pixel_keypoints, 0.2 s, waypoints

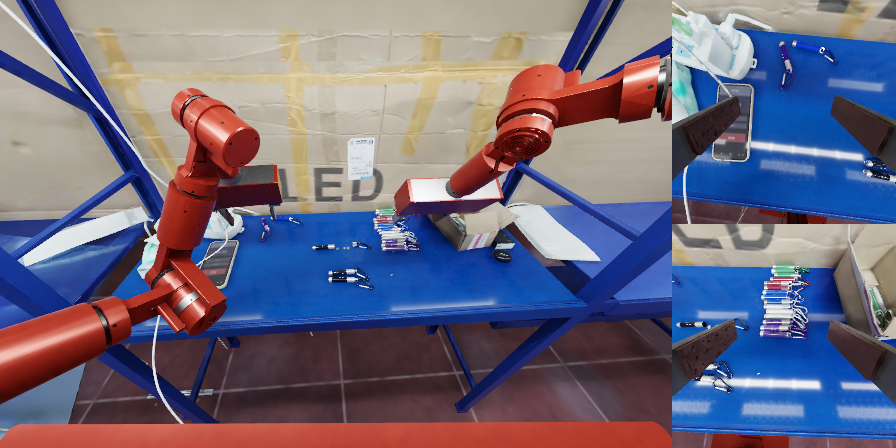R 191 -14 547, -6 27 96, 100 -5 8, 94. L -203 -14 560, -9 42 90, 98 -10 15, 94. Base. Head 0 38. Camera 462, 0 -79 -62

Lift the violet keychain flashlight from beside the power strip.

R604463500557493501600490500 L403451500 B509504499
